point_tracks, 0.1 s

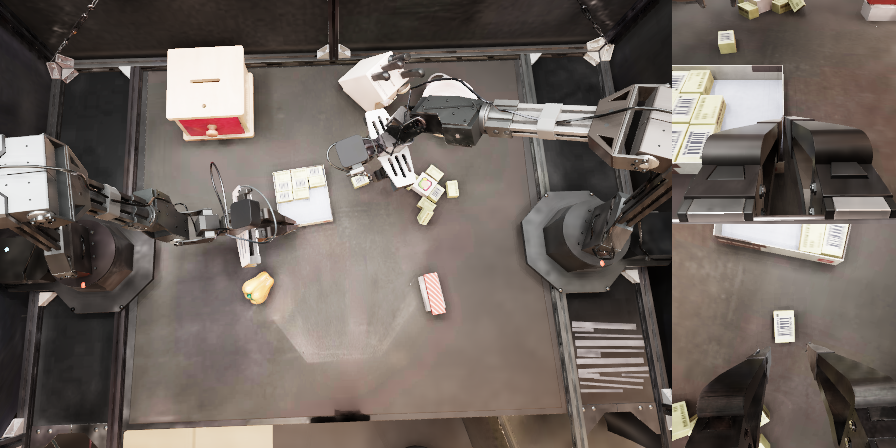R 65 -106 905, -34 30 89, -37 -91 16, 28. L -90 2 911, 89 -4 44, 15 96 -22, 1. Camera 917, 0 -22 -98
0: (396.2, 143.0, 0.798)
1: (373.3, 181.4, 0.901)
2: (364.1, 159.7, 0.909)
10: (231.2, 227.4, 0.857)
11: (291.8, 230.0, 0.908)
12: (290.4, 220.0, 0.913)

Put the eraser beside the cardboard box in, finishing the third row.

0: (392.8, 144.3, 0.801)
1: (370.4, 182.6, 0.904)
2: (361.3, 161.3, 0.912)
10: (231.2, 227.5, 0.857)
11: (291.8, 230.0, 0.908)
12: (290.5, 220.3, 0.913)
